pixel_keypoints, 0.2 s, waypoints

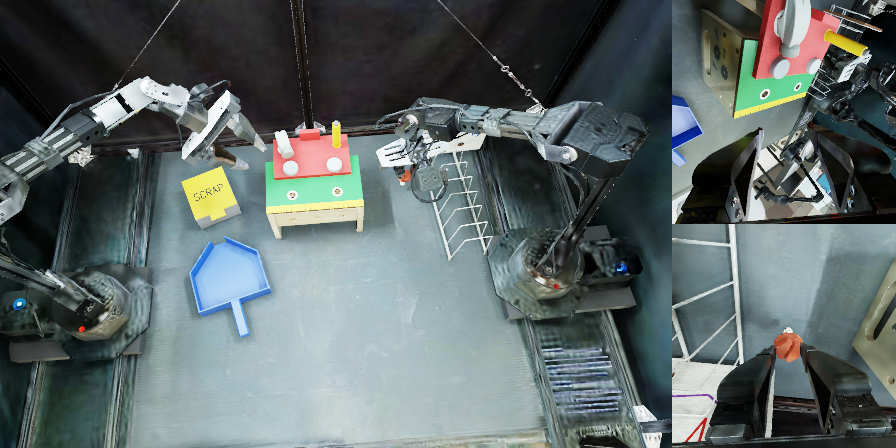R 161 -117 1056, 3 44 90, -96 27 -10, 23. L -161 -131 886, 72 37 59, 66 -63 -41, 44. Camera 983, -2 -42 -91

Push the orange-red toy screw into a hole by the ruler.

R576344384574397397564400398 L363354500429381499407419502
